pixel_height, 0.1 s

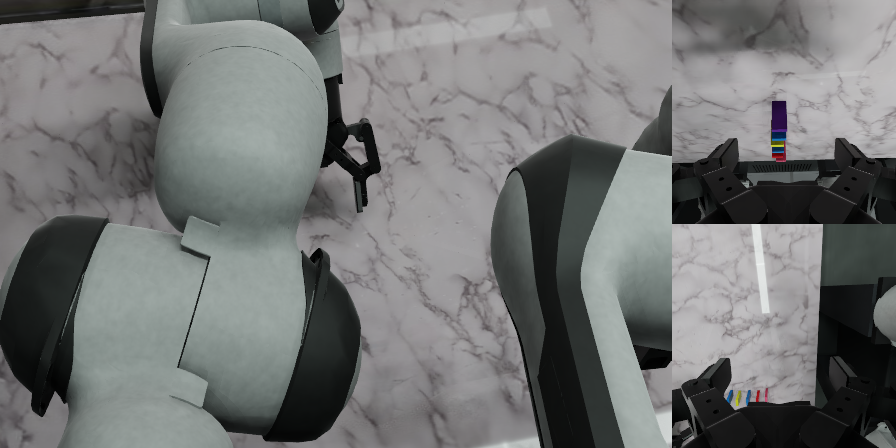R 221 644 235, -1 100 -4, 10 -3 -99, 85. L -19 859 421, 11 72 -69, 99 -3 12, 85. Camera 945, 0 91 43, 100 0 0

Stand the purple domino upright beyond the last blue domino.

R606298302 L313194139497501503499
